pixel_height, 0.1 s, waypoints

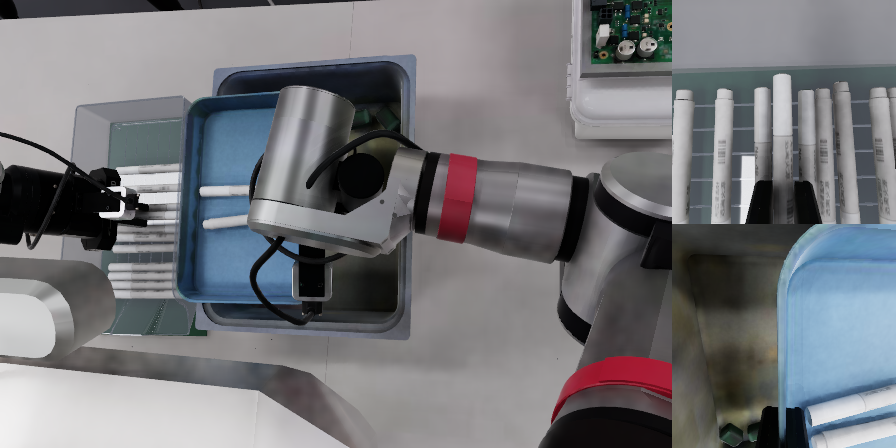R -210 701 121, -23 97 0, -97 -23 2, 2. L -534 816 151, 47 88 -1, -2 0 -100, 12. Camera 856, -26 96 15, 97 26 0

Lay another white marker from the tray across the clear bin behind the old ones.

R319214154501500500498 L137215040500500501513
